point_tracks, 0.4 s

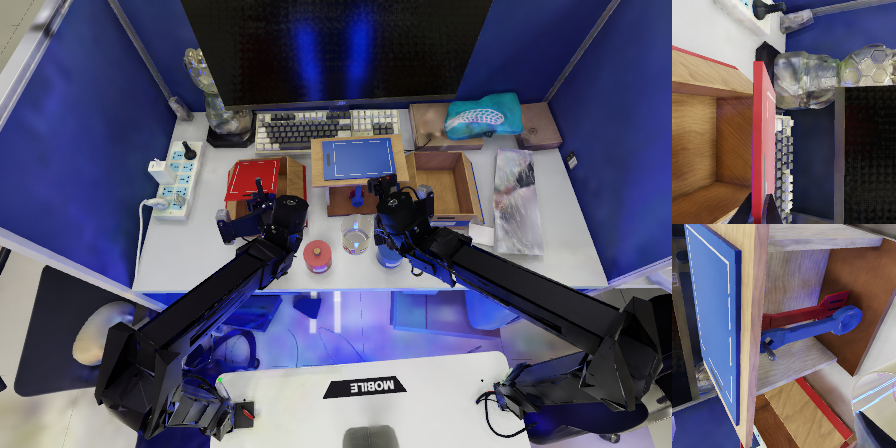R 84 -53 741, -25 -48 84, 17 83 53, 88. L -181 -59 754, -49 -54 68, -4 -77 -64, 4. Camera 833, -2 -44 -90
0: (395.8, 226.2, 0.640)
1: (371.1, 177.6, 0.712)
2: (376.7, 220.4, 0.769)
10: (274.7, 226.9, 0.672)
11: (254.1, 193.0, 0.747)
12: (256.2, 201.8, 0.762)

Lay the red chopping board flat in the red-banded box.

0: (395.7, 226.1, 0.640)
1: (371.0, 177.2, 0.712)
2: (376.7, 220.4, 0.769)
10: (275.8, 214.0, 0.678)
11: (257.2, 188.4, 0.765)
12: (258.7, 196.3, 0.775)
